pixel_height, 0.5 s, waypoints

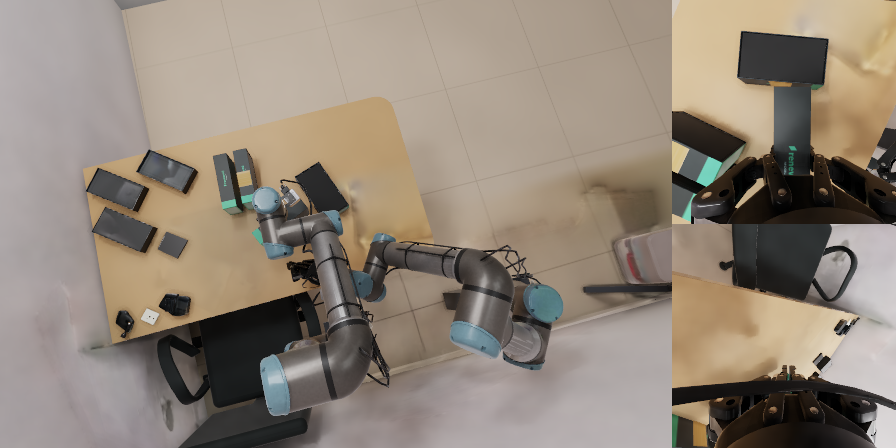R -148 1342 99, -75 62 23, -65 -61 -46, 6. L -184 1318 250, 0 100 -1, 63 0 -78, 49. Camera 1441, 0 98 18, 100 0 0

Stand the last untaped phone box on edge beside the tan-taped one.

R296220168496573493499 L269186122500402500460
